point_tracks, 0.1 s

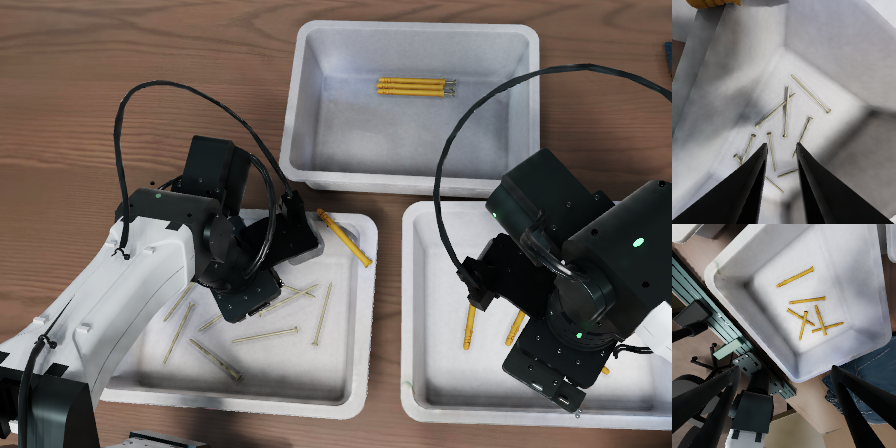R 211 103 656, 12 36 92, 56 -79 23, 91. L -88 71 838, 25 29 92, 47 80 -38, 29. Camera 873, -10 -38 -92
0: (592.6, 303.2, 0.545)
1: (535.2, 387.9, 0.643)
2: (594.5, 287.6, 0.669)
10: (220.2, 259.5, 0.727)
11: (269.8, 302.4, 0.829)
12: (251.7, 267.5, 0.847)

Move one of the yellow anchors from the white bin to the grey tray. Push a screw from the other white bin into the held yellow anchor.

0: (591.1, 304.9, 0.547)
1: (564.2, 400.8, 0.637)
2: (561.9, 281.6, 0.677)
10: (227.0, 268.3, 0.749)
11: (272.6, 311.9, 0.850)
12: (257.0, 277.9, 0.869)
